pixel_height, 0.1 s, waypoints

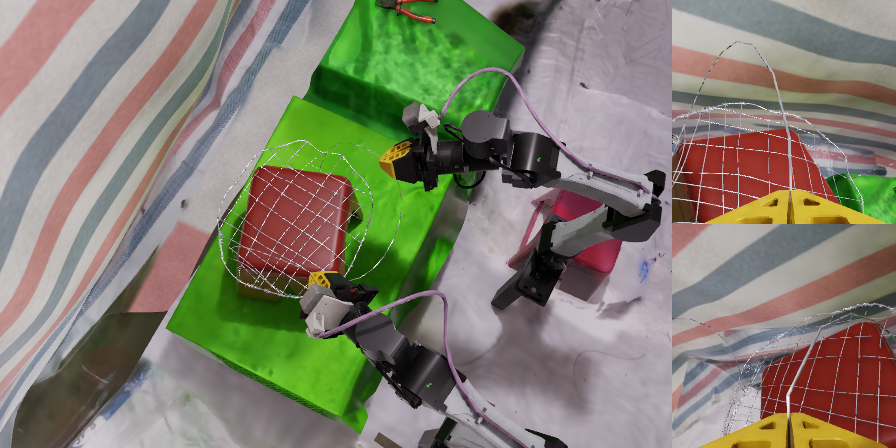R 85 1134 464, -97 26 1, 15 52 84, 0. L -33 1133 260, -64 24 73, 56 -51 65, 0. Camera 1583, 0 95 30, 100 0 0

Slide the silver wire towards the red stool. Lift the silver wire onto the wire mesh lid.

R387162455501500502499 L317279453502500502499
